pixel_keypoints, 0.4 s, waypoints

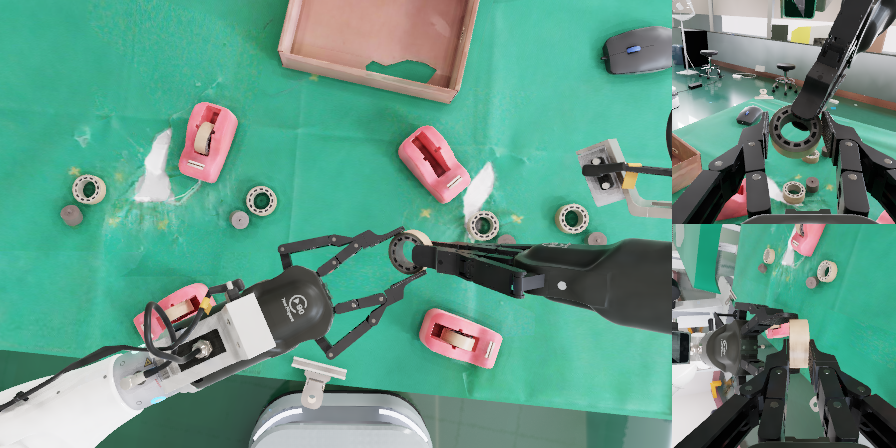R 90 29 494, -82 -10 56, 57 -15 81, 15. L 67 30 497, 91 -42 -4, 41 90 -12, 42. Camera 709, -1 -5 -100

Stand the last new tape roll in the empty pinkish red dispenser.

R725573503587550511599542493 L458622499585599498552494502
